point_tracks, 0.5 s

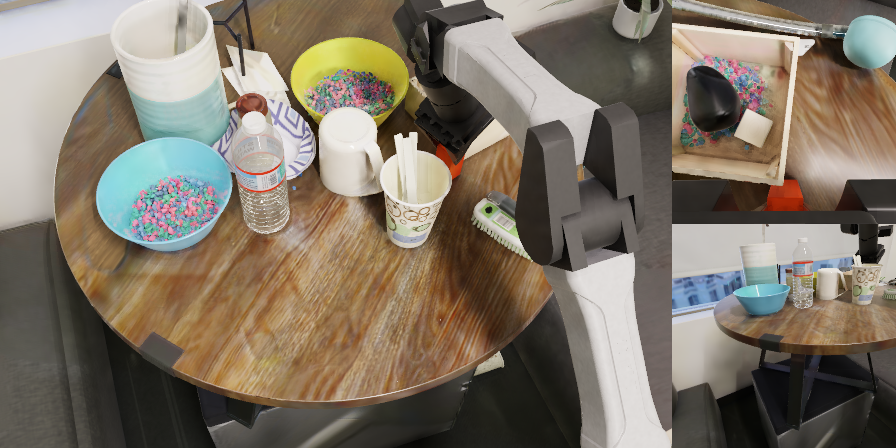R 155 -100 972, 35 25 90, 65 63 -43, 26. Camera 792, 0 -57 -82
0: (427.4, 118.8, 0.864)
1: (436.1, 142.4, 0.982)
2: (459.8, 161.9, 0.963)

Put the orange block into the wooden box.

0: (435.8, 107.7, 0.825)
1: (451.6, 142.2, 0.936)
2: (462.6, 150.5, 0.927)
